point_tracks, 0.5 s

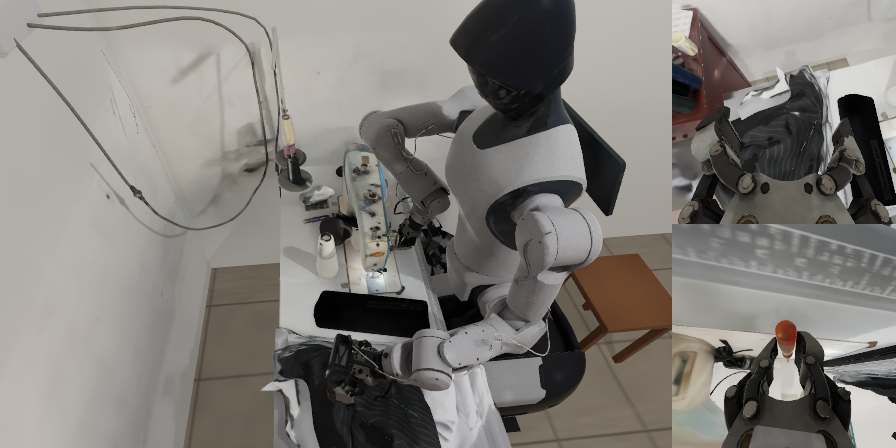R 230 80 1366, -35 68 64, 28 73 -62, 24. L -2 339 875, -79 28 54, 18 -73 65, 121. Camera 1108, -1 -66 -75
0: (414.9, 223.5, 1.290)
1: (396.6, 241.3, 1.380)
2: (401.2, 250.5, 1.353)
10: (378.7, 364.3, 0.810)
11: (340.5, 340.2, 0.921)
12: (329.3, 399.6, 0.829)

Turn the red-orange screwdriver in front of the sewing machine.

0: (422.7, 220.6, 1.298)
1: (407.0, 244.5, 1.370)
2: (411.1, 247.8, 1.361)
